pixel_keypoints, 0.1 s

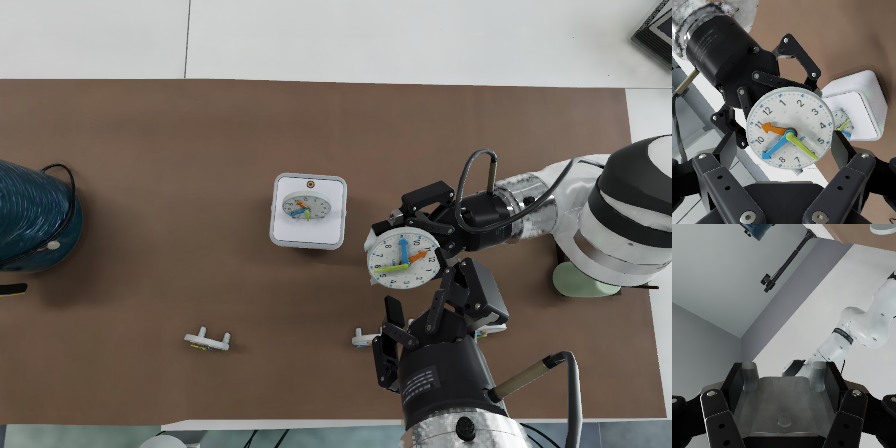R 60 36 423, -95 29 -7, 21 82 53, 69. L 93 61 371, 2 -55 84, -55 69 47, 86. Camera 765, 1 -14 -99

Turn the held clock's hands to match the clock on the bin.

R629502500541510513548569488 L590700557546604539596523543
